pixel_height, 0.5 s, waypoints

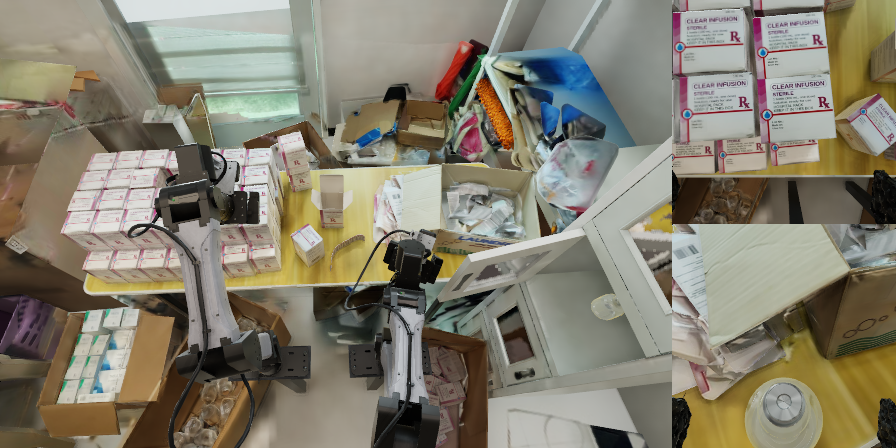R 194 839 395, 33 58 74, 91 1 -42, 93. L -244 638 407, -2 87 50, 100 2 1, 94. Camera 960, -2 87 50, 100 2 0

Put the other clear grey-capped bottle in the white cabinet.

R414253069503499499494 L234210322
